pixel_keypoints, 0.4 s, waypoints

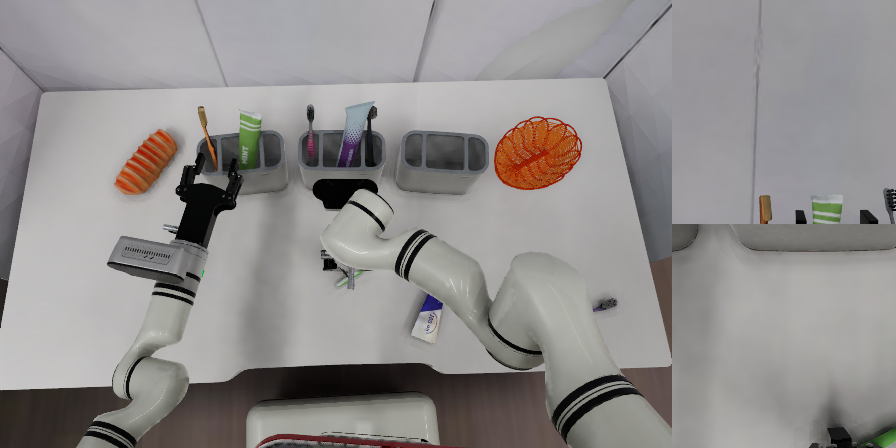R 21 82 886, -3 26 97, 100 0 3, 0. L -187 -90 749, 19 -91 37, 98 17 -8, 48. Camera 877, 1 -30 -95

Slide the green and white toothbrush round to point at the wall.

R535583486525601486535601486 L359519500403420500359409500
